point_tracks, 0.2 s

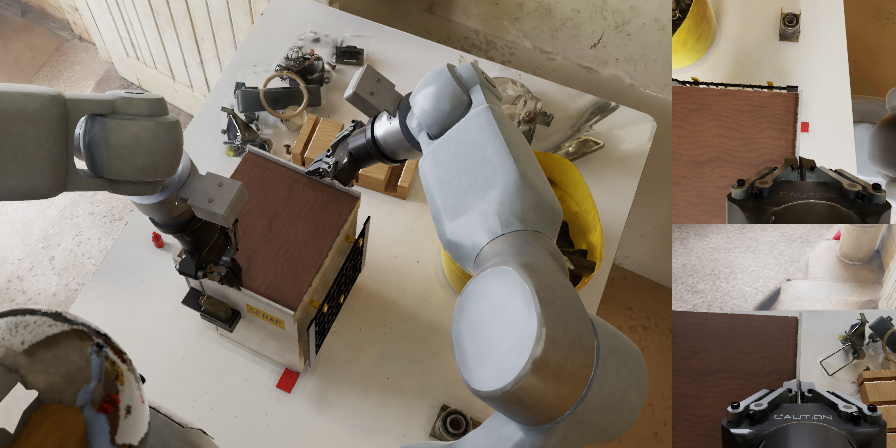R -36 -75 1024, -56 17 81, 40 -81 44, 4. L -127 79 934, 23 54 81, -40 81 -43, 4. Camera 1156, 0 -46 -89
0: (360.1, 150.0, 0.927)
1: (306.9, 177.8, 1.019)
2: (314.0, 164.4, 1.030)
10: (201.7, 236.3, 0.837)
11: (232.9, 293.4, 0.929)
12: (241.6, 277.4, 0.939)

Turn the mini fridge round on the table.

0: (351.9, 135.3, 0.926)
1: (298.5, 164.6, 1.017)
2: (303.5, 153.3, 1.025)
10: (204.0, 235.8, 0.834)
11: (237.6, 289.8, 0.928)
12: (243.7, 276.2, 0.937)
